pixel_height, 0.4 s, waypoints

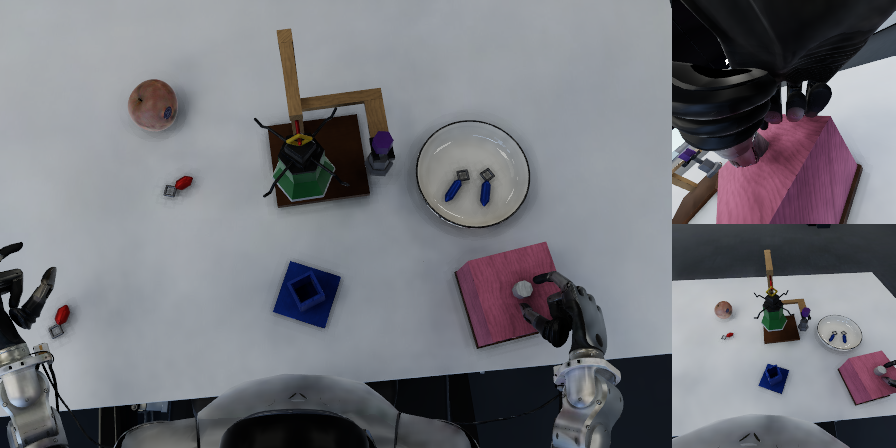R 269 843 123, -58 71 39, -54 2 -84, 33, tips -13 -74 137, -13 -120 135, 0 -77 86, 15 -79 83, 27 -83 74. L -387 777 156, 57 6 82, -78 -28 57, 42, tips -2 70 135, -4 125 132, 6 81 80, 21 84 75, 35 84 71. Camera 956, 0 97 26, 100 0 0

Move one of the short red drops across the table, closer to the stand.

R550288155506485484505t500500500i500501500 L045304079429464507490t501502499i501495500m500500500r500500500
